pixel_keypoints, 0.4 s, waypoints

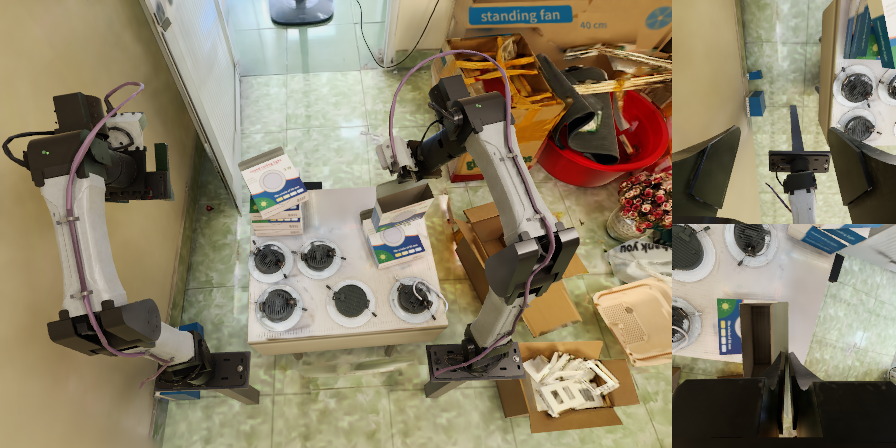R 137 -95 851, -64 36 68, -31 -93 20, 4. L -368 -56 792, 0 0 100, 100 -4 0, 87. Camera 962, -2 -48 -87

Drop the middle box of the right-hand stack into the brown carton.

R615390479567435480564423478 L279450500
